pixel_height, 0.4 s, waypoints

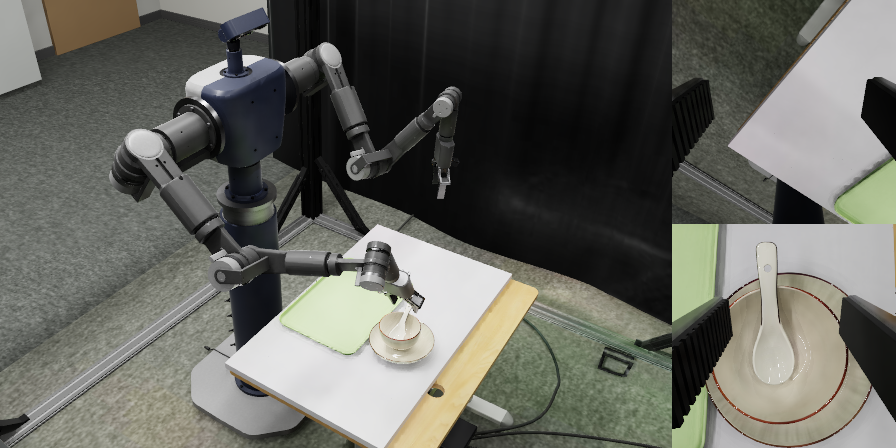R 187 1182 1345, 27 86 43, 85 0 -53, 57. L 330 1127 1838, -4 100 4, 9 4 -99, 75. Camera 1325, 0 56 83, 100 0 0

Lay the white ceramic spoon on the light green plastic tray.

R407303128500500500479 L437191198500500500500
